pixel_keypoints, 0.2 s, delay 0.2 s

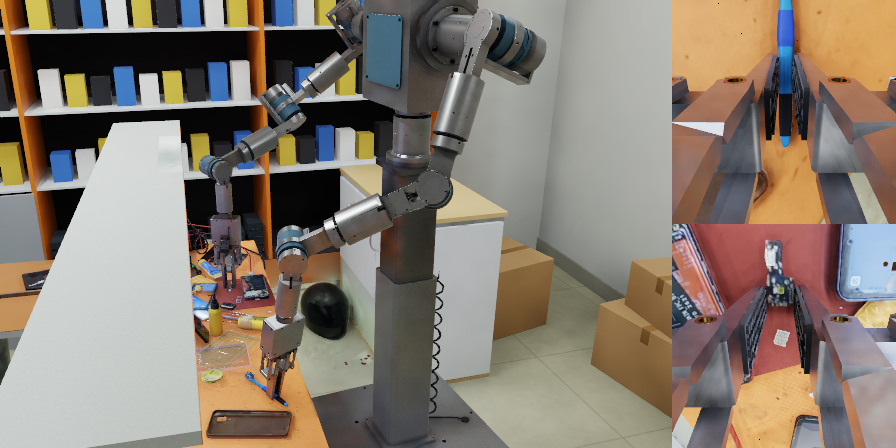R -328 181 1971, 0 94 34, -100 -2 6, 19. L -140 375 1437, -16 84 52, 74 -25 62, 9. Base. Camera 863, 0 -94 -34

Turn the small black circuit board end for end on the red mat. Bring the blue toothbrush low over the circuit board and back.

R392534500403588499386587500 L444690500446742503430754497 B500500500
